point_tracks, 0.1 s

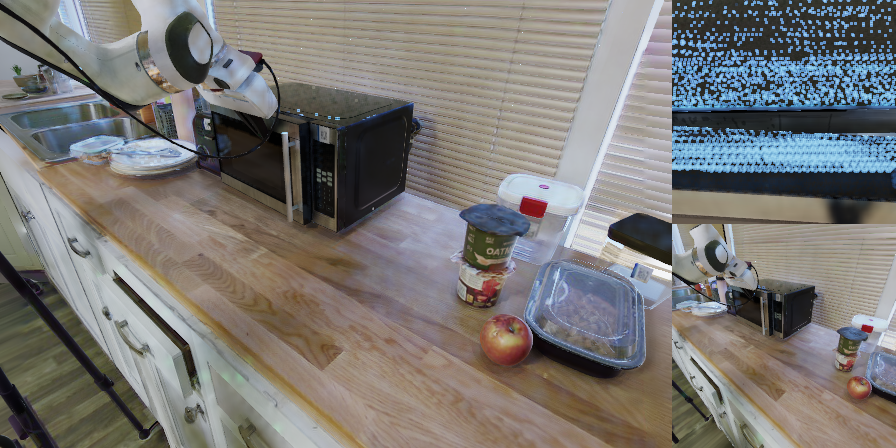R -160 -200 842, 36 49 80, 77 33 -55, 0. Camera 467, 1 -86 -50
0: (232.5, 92.4, 0.747)
1: (260.6, 132.9, 0.848)
2: (266.6, 134.7, 0.837)

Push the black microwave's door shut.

0: (237.5, 90.9, 0.754)
1: (265.0, 131.1, 0.855)
2: (271.0, 132.8, 0.844)
